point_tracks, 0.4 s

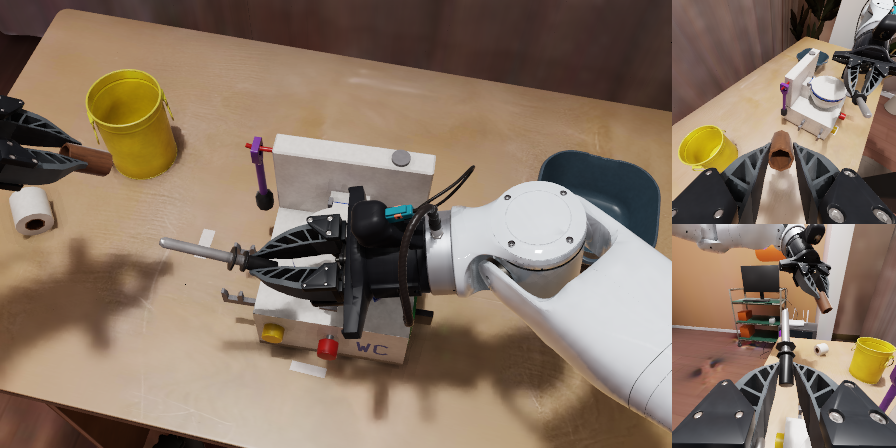R -67 41 679, -97 7 22, 5 -86 51, 15. L -257 -64 675, 68 11 73, 39 79 -48, 25. Camera 809, 0 -51 -86
0: (390.0, 258.8, 0.653)
1: (263.5, 283.2, 0.671)
2: (267.1, 250.9, 0.688)
10: (-74.1, 129.9, 0.588)
11: (69.8, 174.1, 0.664)
12: (59.8, 138.5, 0.686)

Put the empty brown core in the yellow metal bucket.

0: (390.0, 259.2, 0.653)
1: (264.3, 276.5, 0.674)
2: (266.4, 257.8, 0.684)
10: (-3.8, 49.4, 0.651)
11: (89.6, 99.9, 0.759)
12: (68.4, 84.2, 0.770)
